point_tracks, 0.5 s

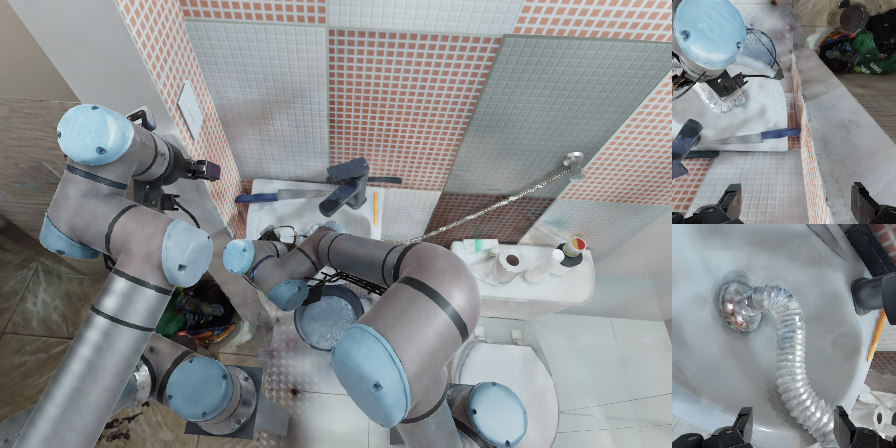R -57 97 1117, 50 9 86, 73 -59 -36, 68. L -292 -99 799, 4 3 100, -100 -7 4, 88. Camera 1069, 0 -49 -87
0: (290.1, 257.7, 1.014)
1: (304.8, 267.1, 1.133)
2: (326.9, 249.8, 1.102)
10: (162.5, 163.5, 0.680)
11: (164.6, 172.9, 0.802)
12: (217.1, 176.3, 0.797)

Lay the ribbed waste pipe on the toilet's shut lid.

0: (295.9, 252.3, 1.052)
1: (309.5, 262.0, 1.171)
2: (331.1, 245.1, 1.139)
